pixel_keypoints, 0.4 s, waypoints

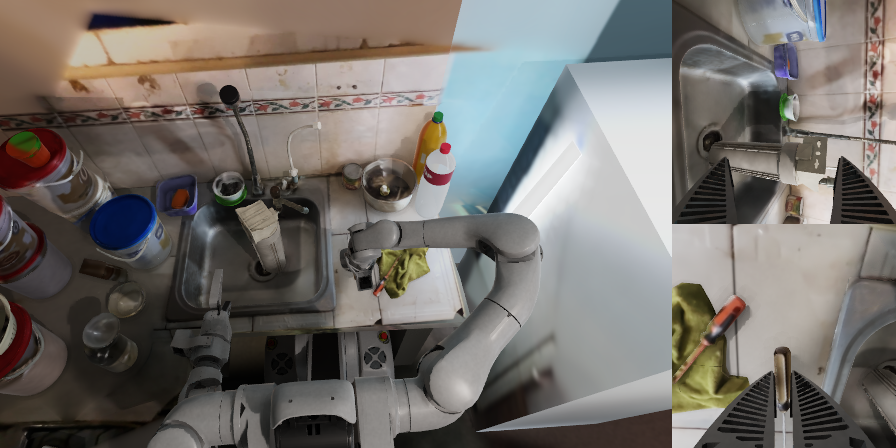R 60 138 1291, -2 27 96, -99 16 -7, 17. L -316 181 1145, -6 -62 78, -1 -78 -62, 118. Camera 1230, -2 -52 -85

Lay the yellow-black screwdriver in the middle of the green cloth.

R522550491524560491515562492
